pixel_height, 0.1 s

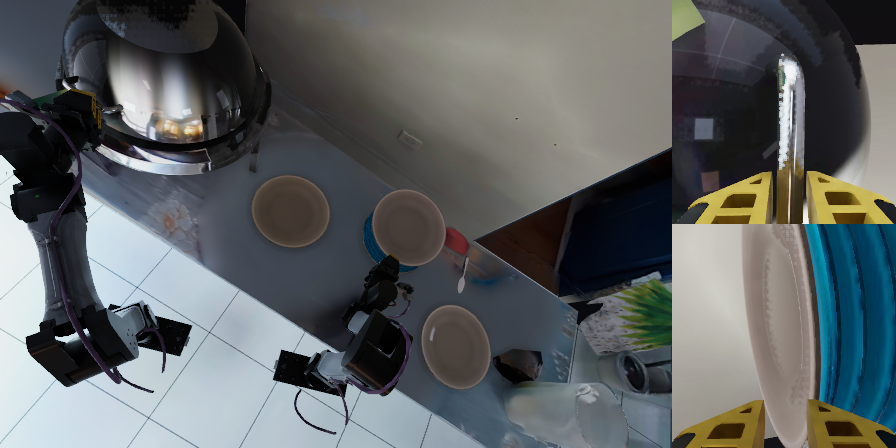R 435 880 271, 53 19 83, -10 98 -16, 17. L -318 615 459, 11 10 99, 3 -100 10, 13. Camera 988, 26 89 37, 96 -28 0

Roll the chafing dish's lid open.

R390260100498501502499 L092083403502496499494
